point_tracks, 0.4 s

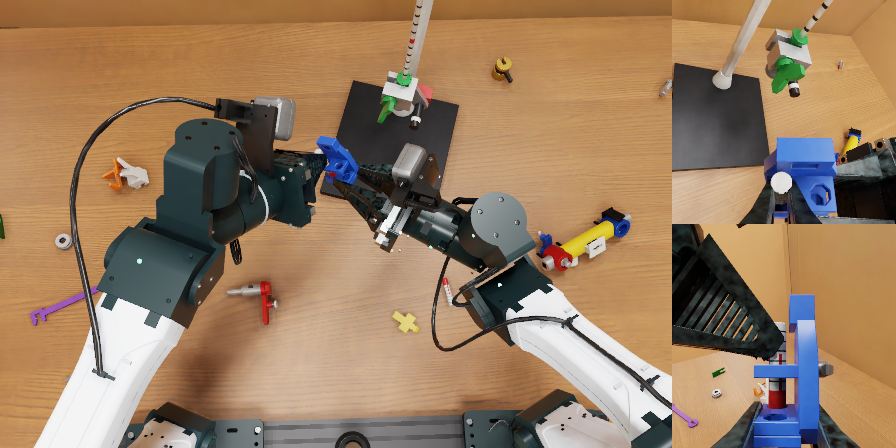R 13 -57 684, -88 -46 11, 47 -82 33, 25. L -22 -71 658, 62 -41 67, 78 21 -59, 7. Camera 928, 0 -32 -95
0: (436.6, 223.2, 0.671)
1: (338.0, 191.6, 0.677)
2: (355.3, 162.4, 0.692)
10: (241.4, 203.3, 0.578)
11: (326.3, 164.6, 0.650)
12: (308.2, 161.0, 0.666)

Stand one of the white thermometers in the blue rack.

0: (436.5, 223.3, 0.671)
1: (342.8, 183.5, 0.681)
2: (350.6, 170.3, 0.688)
10: (241.6, 203.7, 0.578)
11: (334.0, 166.2, 0.644)
12: (300.4, 159.5, 0.674)
